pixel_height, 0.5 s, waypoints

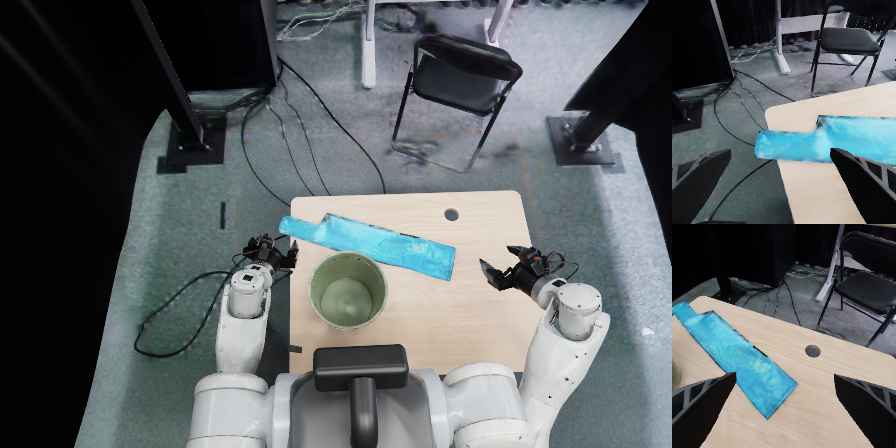R 410 1029 337, -36 63 69, 89 1 45, 80. L -164 1140 425, 21 59 78, 97 0 -26, 80. Camera 1316, 0 92 39, 100 0 0

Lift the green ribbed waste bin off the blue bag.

R466272250487472500487 L286252171496552509486
